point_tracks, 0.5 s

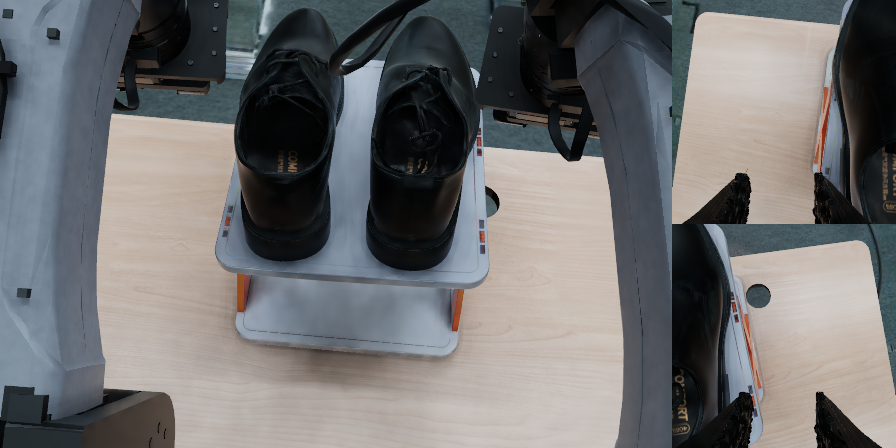R 161 -86 507, 22 11 97, 95 20 -24, 34. L -131 -115 526, -11 12 99, 99 4 11, 33. Camera 707, 0 -52 -85
0: (574.0, 47.2, 0.390)
1: (518.9, 100.4, 0.513)
2: (594.0, 111.9, 0.500)
10: (136.9, 4.1, 0.408)
11: (198.9, 74.2, 0.529)
12: (128.3, 70.1, 0.523)

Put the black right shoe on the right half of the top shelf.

0: (582.6, 43.3, 0.387)
1: (517.2, 101.0, 0.509)
2: (592.9, 112.1, 0.499)
10: (130.4, 1.6, 0.405)
11: (201.7, 74.6, 0.525)
12: (129.7, 69.7, 0.522)
